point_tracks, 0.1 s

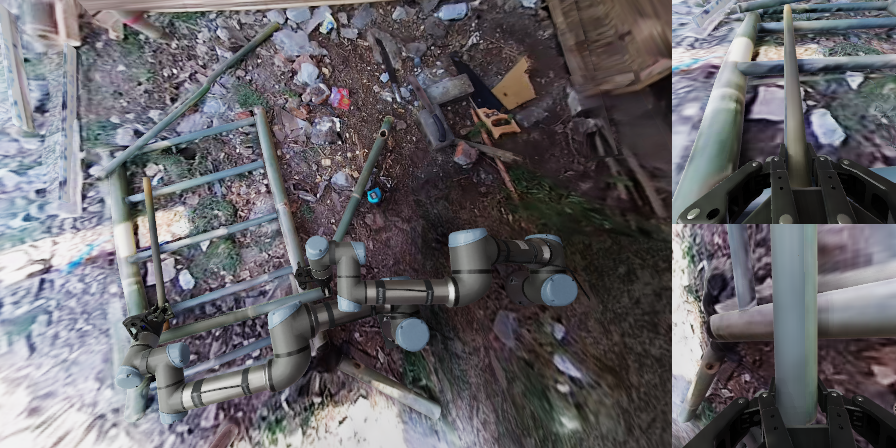R -37 274 1113, 8 66 75, -22 -72 66, 48. L -690 315 1097, -21 -49 84, 96 -25 9, 29. Camera 1256, 0 -20 -98
0: (323.4, 276.8, 1.023)
1: (328.4, 299.7, 1.090)
2: (325.1, 284.8, 1.135)
10: (151.6, 327.8, 0.996)
11: (168.5, 301.7, 1.100)
12: (156.0, 305.0, 1.095)

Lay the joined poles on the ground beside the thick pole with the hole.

0: (325.1, 274.3, 1.012)
1: (329.0, 293.0, 1.093)
2: (327.6, 286.9, 1.111)
10: (151.8, 325.7, 0.985)
11: (165.2, 300.5, 1.088)
12: (160.0, 301.9, 1.086)
